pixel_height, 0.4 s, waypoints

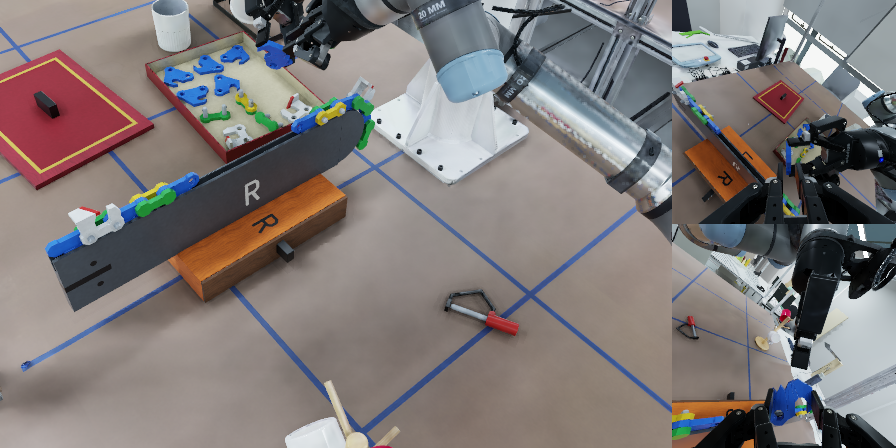R -53 566 845, -4 31 -95, -69 -70 -19, 53. L -25 532 813, -56 70 44, 18 -41 89, 20. Camera 904, 5 75 66, 100 -7 0

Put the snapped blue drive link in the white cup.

R276050338500500500460 L283049351500500501501
